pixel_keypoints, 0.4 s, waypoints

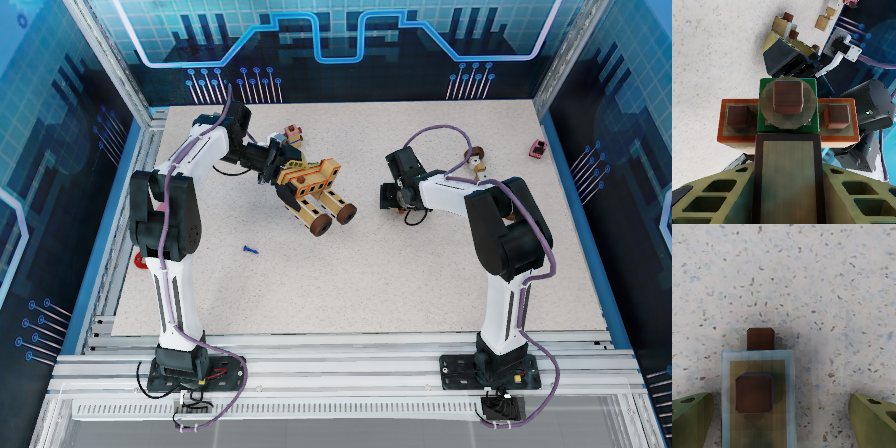R 175 -65 1086, 4 0 100, 100 2 -4, 75. L -77 -116 954, 91 27 32, 41 -73 -55, 31. Camera 933, -2 -49 -87

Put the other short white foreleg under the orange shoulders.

R571455499545460499585460500 L415399500469414504463434496
